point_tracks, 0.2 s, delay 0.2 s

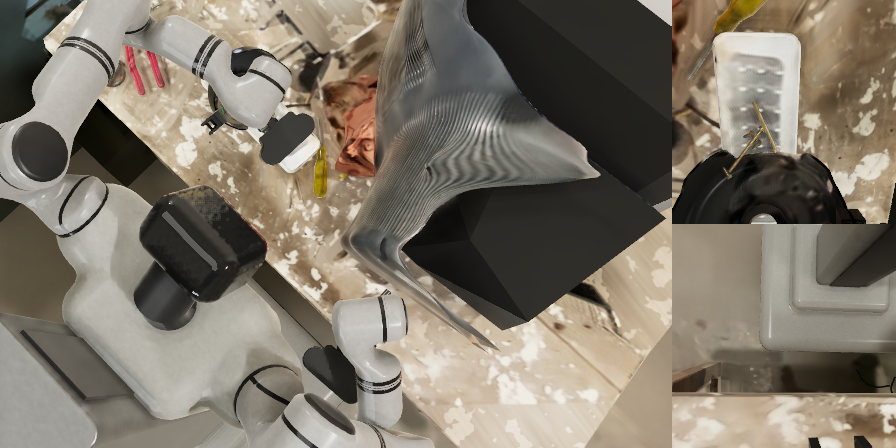R 33 167 1239, -5 15 99, -75 -65 7, 31. L -201 -186 1285, -33 -2 95, -69 68 -23, 3. Camera 1345, 0 -20 -98
0: (361.8, 322.5, 1.121)
1: (367.6, 334.2, 1.237)
2: (344.4, 313.9, 1.241)
10: (233.0, 107.1, 1.171)
11: (214.7, 120.6, 1.282)
12: (224.3, 112.0, 1.287)

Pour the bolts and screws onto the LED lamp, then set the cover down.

0: (361.9, 322.5, 1.121)
1: (367.7, 334.3, 1.237)
2: (344.3, 313.8, 1.241)
10: (237.0, 117.7, 1.179)
11: (213.9, 118.1, 1.285)
12: (222.2, 110.3, 1.289)
